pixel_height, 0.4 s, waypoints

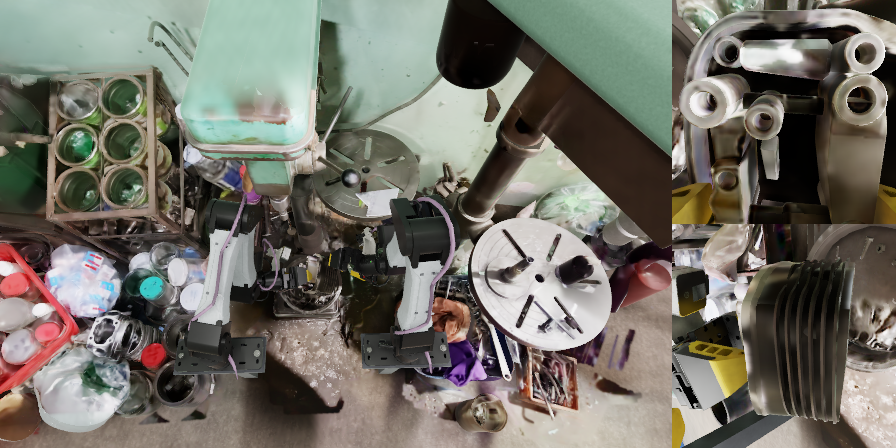R 32 984 365, -73 66 17, 67 74 -3, 94. L -87 1059 357, 87 45 22, 48 -87 -12, 64. Camera 1289, 1 89 46, 100 -1 0

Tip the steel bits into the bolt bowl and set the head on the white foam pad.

R344268305500499499500 L304279232500502497460
